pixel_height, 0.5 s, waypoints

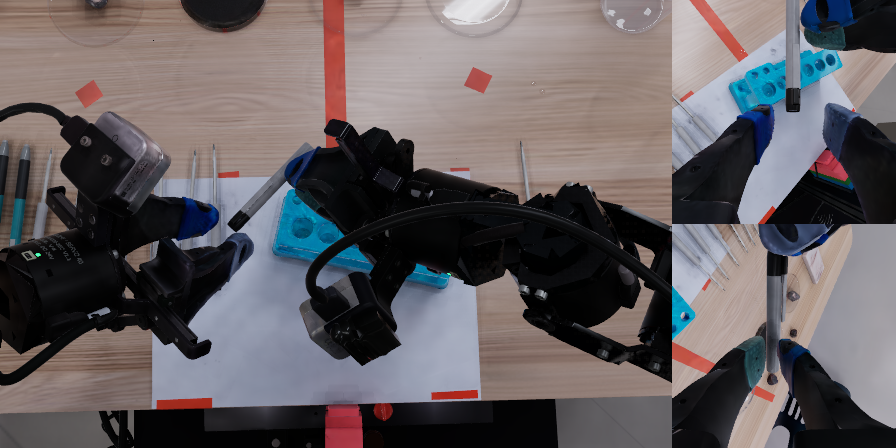R -24 512 101, -75 57 35, -43 -81 39, 8. L -71 512 62, 70 64 32, 67 -43 -61, 30. Camera 698, 0 99 13, 100 0 0

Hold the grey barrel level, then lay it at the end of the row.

R280197187500500500492 L228232186500500500501
